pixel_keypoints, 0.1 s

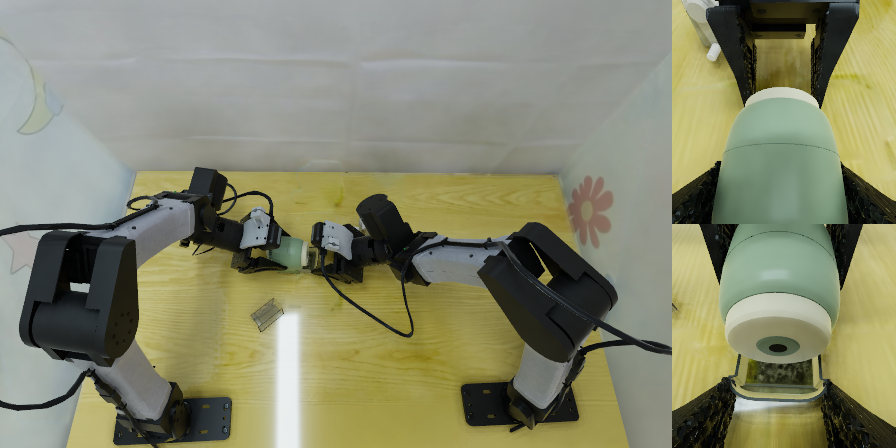R -35 72 827, -82 18 55, 9 -90 44, 54. L -105 56 807, 82 30 49, -9 91 -41, 63. Camera 807, 0 -41 -91

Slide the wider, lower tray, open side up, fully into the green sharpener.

R532540499481566507483543486 L390517498446558510449529490
